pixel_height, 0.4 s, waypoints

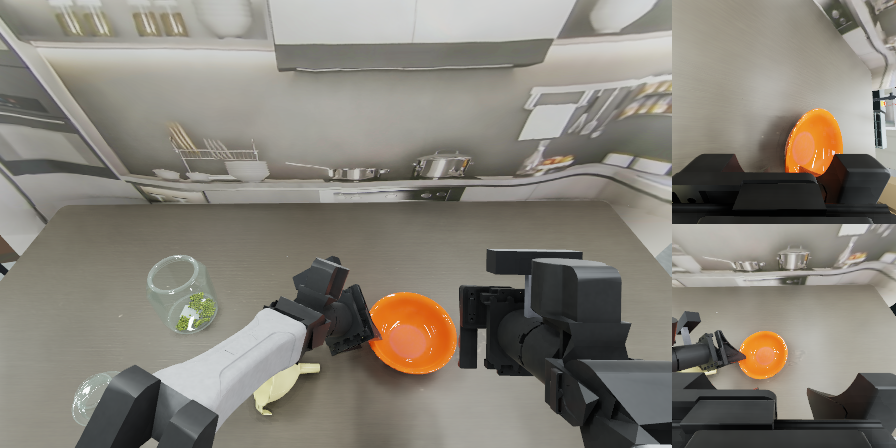R 213 471 246, 2 68 73, 100 0 -2, 74. L 59 641 342, 49 74 46, 81 -58 7, 45. Camera 694, 0 69 72, 100 0 0

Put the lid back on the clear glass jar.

R490345222500500500500 L309360158525483513529
